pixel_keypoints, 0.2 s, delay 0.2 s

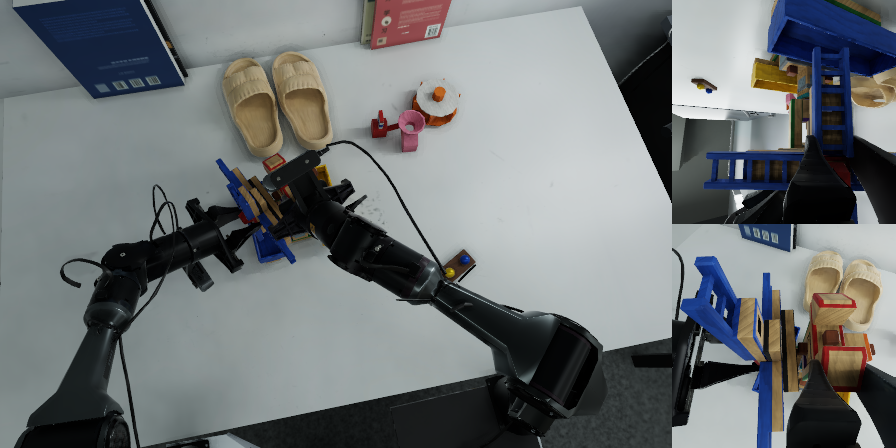R -64 -46 754, -39 -33 86, 83 -53 17, 31. L -154 -6 810, 68 -35 64, -61 -76 24, 31. Camera 930, 0 -29 -96

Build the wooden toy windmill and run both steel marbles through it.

R488493500451467502471449498 L352534500408484498419508502
